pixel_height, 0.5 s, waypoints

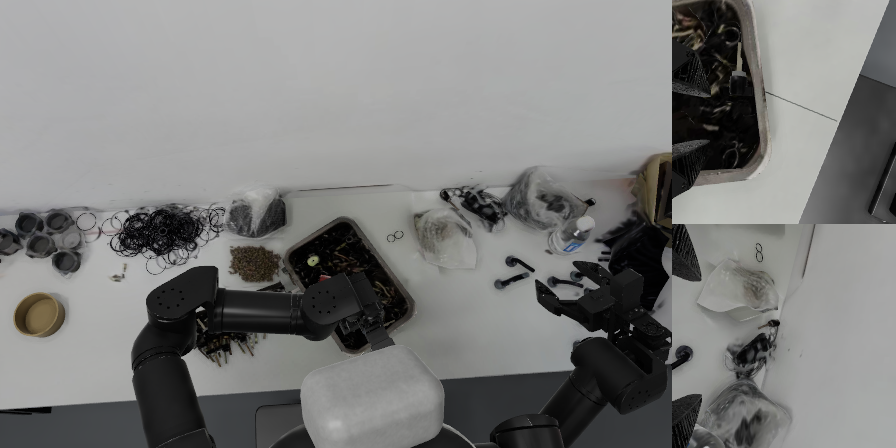R 467 1118 328, -35 58 74, 91 1 42, 92. L 57 1245 234, 4 100 -2, -91 2 -42, 37. Camera 1341, 0 93 36, 100 0 0

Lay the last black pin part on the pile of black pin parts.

L366326098503504504501
